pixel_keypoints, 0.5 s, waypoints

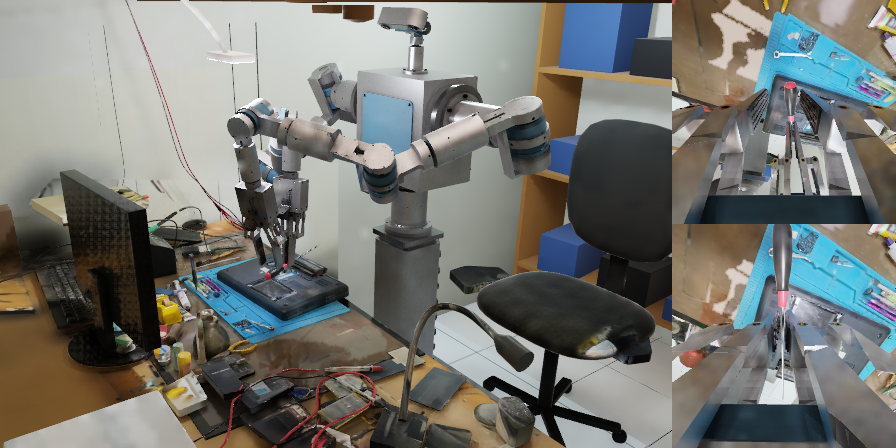R -123 91 1595, -5 96 26, -88 -16 44, 7. L -160 92 1499, 12 84 53, -85 -19 50, 43. Camera 773, 0 -94 -34

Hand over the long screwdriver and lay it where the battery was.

R454486500456554501450551499 L425493503423550503446558503
